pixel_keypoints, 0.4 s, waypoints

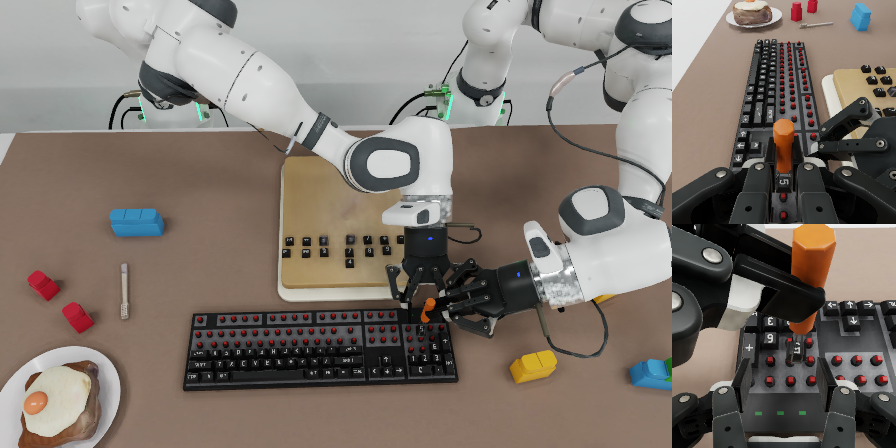R 158 165 896, 2 100 9, -100 2 -3, 56. L 158 138 823, -88 31 37, -2 -80 60, 14. Camera 876, 2 -59 -81

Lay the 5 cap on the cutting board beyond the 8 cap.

R588541481611642485565643484 L672584496598607495600624506
